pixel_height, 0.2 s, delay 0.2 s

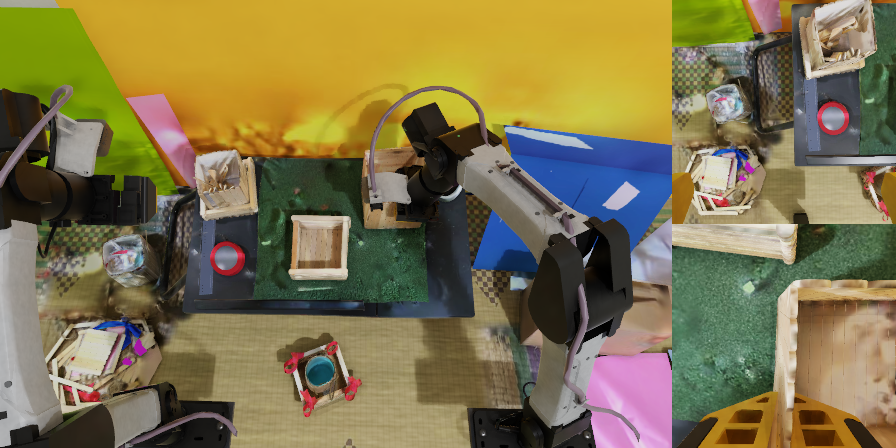R 128 777 402, -31 95 5, -7 -8 99, 2. L -311 574 313, 3 89 46, 100 -2 -3, 94. Camera 1069, 1 90 43, 100 -1 0

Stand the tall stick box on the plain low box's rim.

R398209305499501500498 L108199495500500500500
